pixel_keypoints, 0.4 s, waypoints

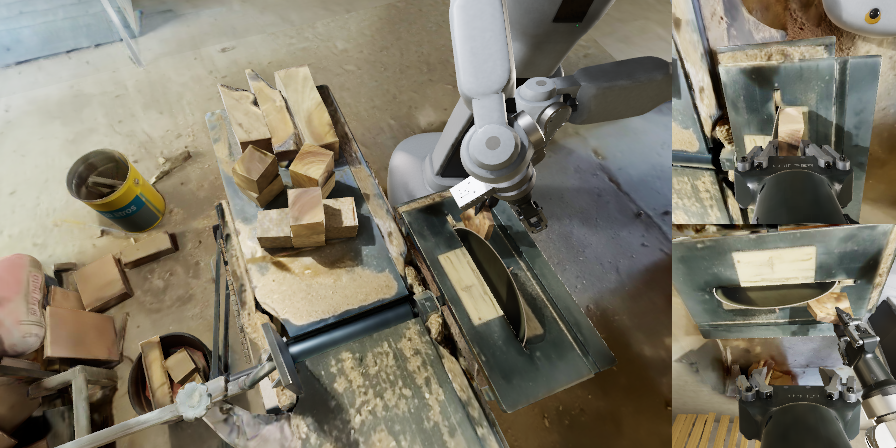R 395 -21 749, 56 27 78, -28 -83 49, 77. L 377 -33 942, -11 70 71, 94 -16 31, 30. Camera 918, 0 -45 -89

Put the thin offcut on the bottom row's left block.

R680455500702512502679459498 L699427454676486449663481462
